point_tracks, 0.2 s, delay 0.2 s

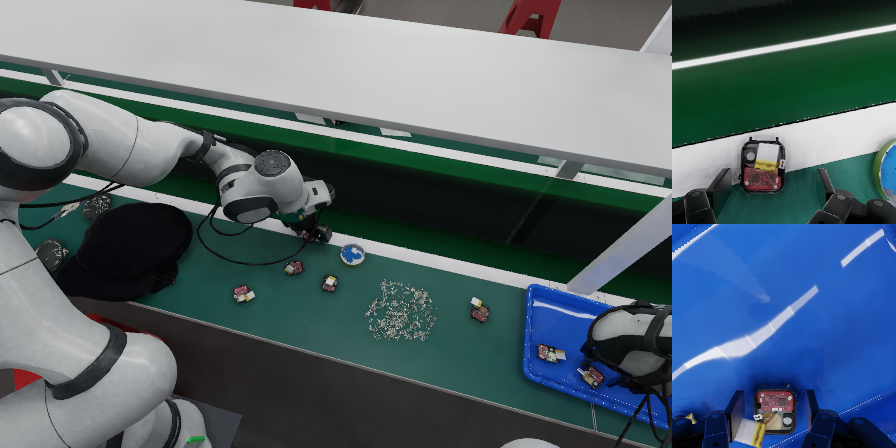R 580 327 806, 0 58 81, 65 62 -44, 55. L -67 37 1024, 17 44 88, 88 32 -34, 74. Camera 869, 0 -58 -81
0: (634.6, 356.4, 0.708)
1: (582.2, 358.9, 0.822)
2: (615.2, 386.0, 0.789)
10: (301.0, 217.6, 0.918)
11: (326.6, 243.0, 1.008)
12: (297.8, 231.7, 1.040)

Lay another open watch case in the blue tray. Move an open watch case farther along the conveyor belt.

0: (634.6, 356.4, 0.708)
1: (582.1, 358.8, 0.822)
2: (615.3, 386.1, 0.789)
10: (291.6, 199.2, 0.836)
11: (320.8, 227.2, 0.929)
12: (288.2, 214.0, 0.959)
